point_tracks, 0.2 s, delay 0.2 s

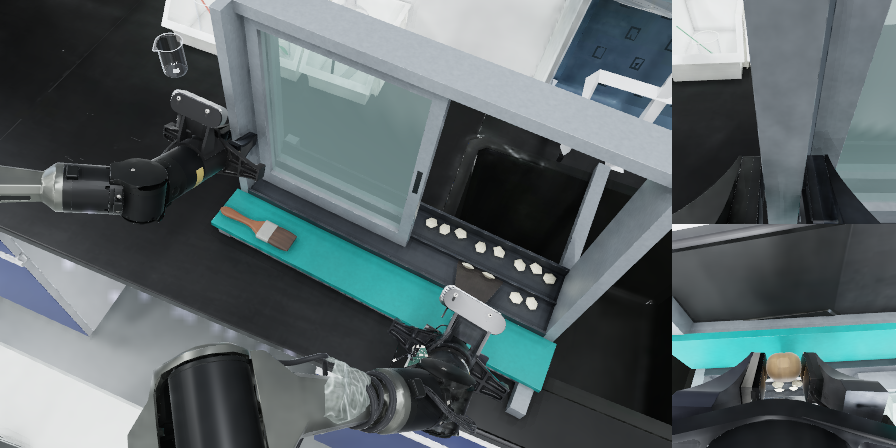R 155 170 769, 23 0 97, -86 -47 20, 26. L -149 -135 847, 42 -45 79, 88 42 -23, 15. Camera 817, 4 -54 -84
0: (444.2, 368.2, 0.652)
1: (462.7, 354.5, 0.764)
2: (433.0, 337.6, 0.773)
10: (189.8, 164.6, 0.752)
11: (248.7, 140.6, 0.843)
12: (229.3, 131.7, 0.851)

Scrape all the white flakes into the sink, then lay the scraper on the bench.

0: (435.7, 384.3, 0.657)
1: (452.5, 353.3, 0.769)
2: (439.5, 346.1, 0.773)
10: (189.7, 164.6, 0.752)
11: (244.4, 138.7, 0.845)
12: (233.5, 133.6, 0.849)
